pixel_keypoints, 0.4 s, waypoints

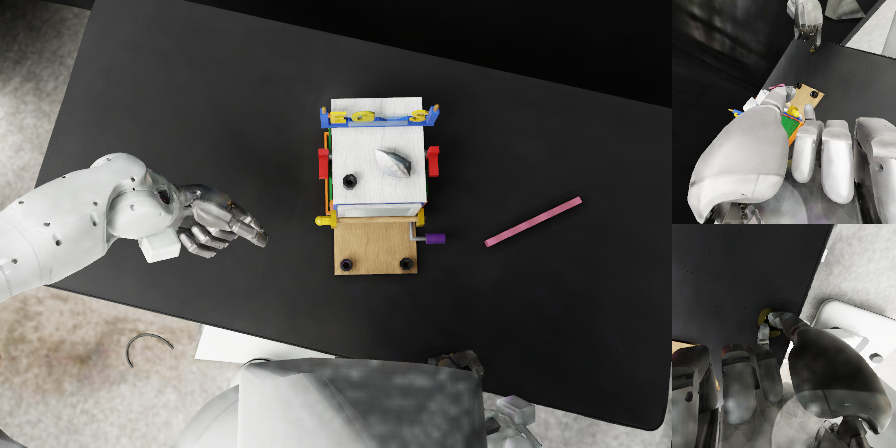R 217 249 977, 41 -30 86, 73 68 -11, 9, tips -41 -85 193, -39 -99 192, -24 -78 96, -5 -82 91, 16 -87 80. L -117 27 867, 82 56 10, -11 -1 99, 27, tips -45 77 196, -44 111 196, -25 77 99, -5 79 94, 14 83 85. Camera 1012, 0 -15 -99

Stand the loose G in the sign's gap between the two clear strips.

R588763502606704501614719501t500500500r500500500 L362460500426524503426526497t500500500i500500500
